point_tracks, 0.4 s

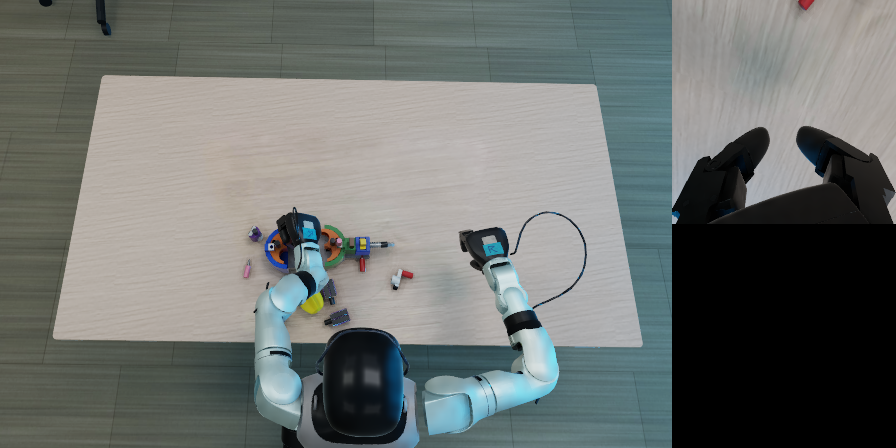R 316 74 1084, -3 29 96, -42 -87 25, 23, tips -11 66 126, -10 97 124, -47 42 56. L -116 23 1190, -50 12 86, 26 -92 28, 0, tips 8 77 122, 8 83 125, 46 40 54. Camera 1200, 1 -30 -95
0: (487.2, 242.8, 0.969)
1: (474.3, 263.7, 1.078)
2: (465.4, 247.3, 1.089)
3: (-0.011, 0.066, 0.126)
4: (-0.010, 0.097, 0.124)
5: (-0.047, 0.042, 0.056)
10: (312.3, 227.7, 1.087)
11: (292.2, 229.4, 1.192)
12: (290.0, 236.6, 1.187)
13: (0.008, 0.077, 0.122)
14: (0.008, 0.083, 0.125)
15: (0.046, 0.040, 0.054)

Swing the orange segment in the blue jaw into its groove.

0: (487.2, 242.8, 0.969)
1: (474.9, 264.7, 1.078)
2: (464.8, 246.3, 1.090)
3: (-0.011, 0.067, 0.126)
4: (-0.010, 0.096, 0.123)
10: (311.8, 228.8, 1.092)
11: (292.7, 230.7, 1.198)
12: (290.3, 237.8, 1.193)
14: (0.008, 0.084, 0.125)
